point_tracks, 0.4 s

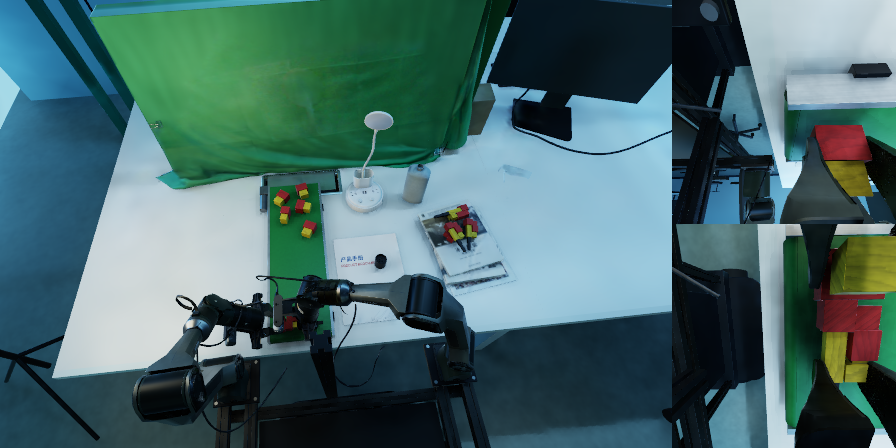R -86 272 992, -13 53 84, -8 -85 52, 31. L -166 280 982, 61 35 71, -10 -86 51, 38. Camera 1040, -2 -53 -85
0: (308.1, 306.3, 0.892)
1: (305.9, 329.5, 0.979)
2: (305.2, 311.5, 1.006)
10: (242.2, 317.3, 0.897)
11: (276.5, 314.0, 0.997)
12: (276.7, 334.7, 0.968)

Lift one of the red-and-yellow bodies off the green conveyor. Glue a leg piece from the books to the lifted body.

0: (307.9, 307.2, 0.895)
1: (305.1, 324.8, 0.990)
2: (304.9, 317.8, 1.000)
10: (242.5, 317.4, 0.900)
11: (277.1, 320.8, 0.989)
12: (277.1, 328.0, 0.979)
